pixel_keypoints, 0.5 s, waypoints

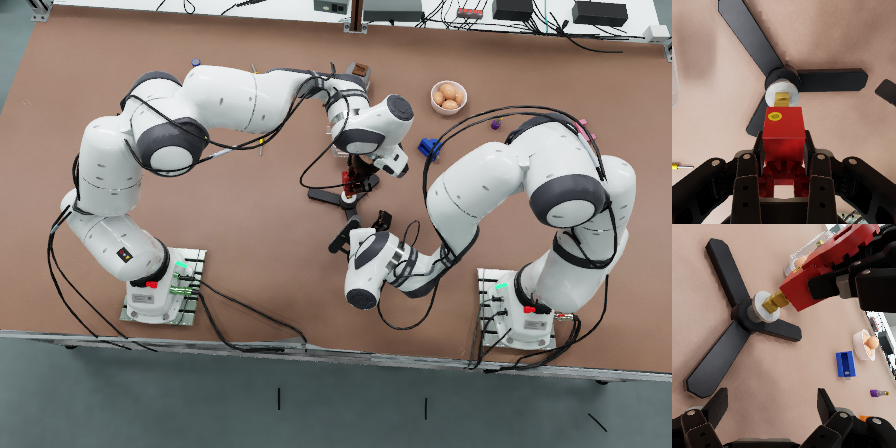R 109 -3 1274, 15 -50 85, 55 -67 -49, 88. L 45 -115 1250, -27 39 88, 22 92 -34, 36. Camera 1276, 1 -36 -93

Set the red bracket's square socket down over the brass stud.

R534531500526517500548479500 L528408510516445513514436504
